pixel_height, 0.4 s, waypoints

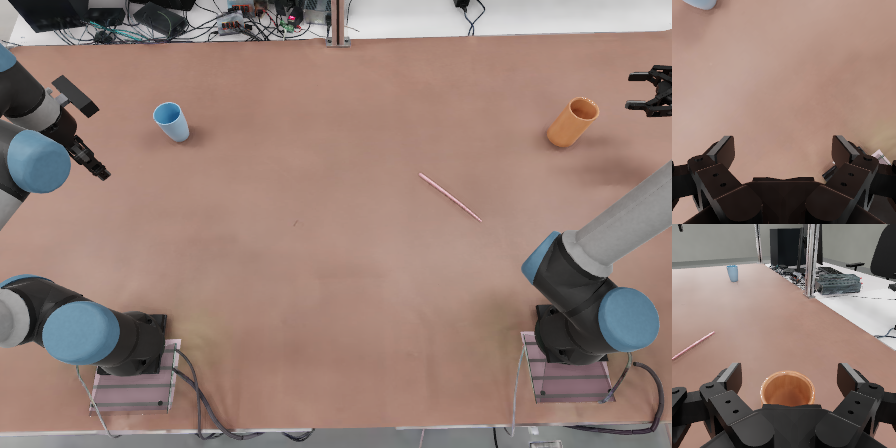R 725 810 694, -88 34 32, 35 0 94, 85. L -515 709 434, 1 100 -1, 75 -1 -66, 85. Camera 1033, -1 92 38, 100 1 0

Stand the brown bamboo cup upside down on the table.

R601128072507500518499
